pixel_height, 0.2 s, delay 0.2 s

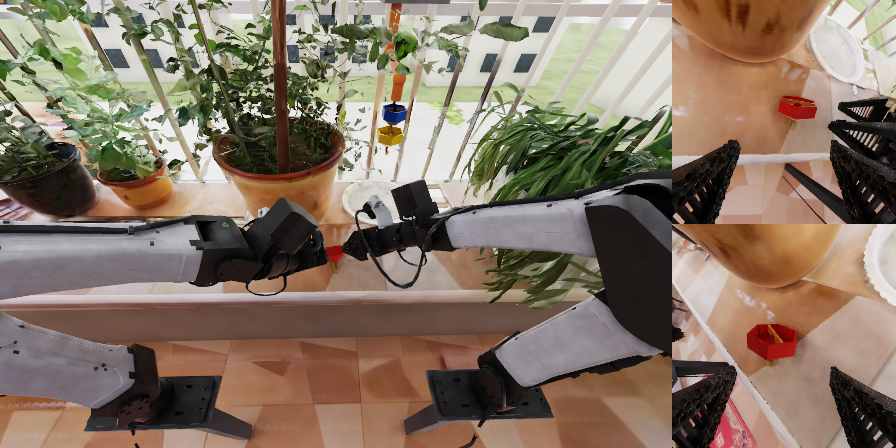R 62 480 395, -65 68 34, 72 40 57, 93. L -66 439 334, 25 74 63, 93 -37 6, 90. Camera 568, 1 72 70, 100 -1 0

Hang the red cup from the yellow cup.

R357243093502500502501 L305254134501501498501
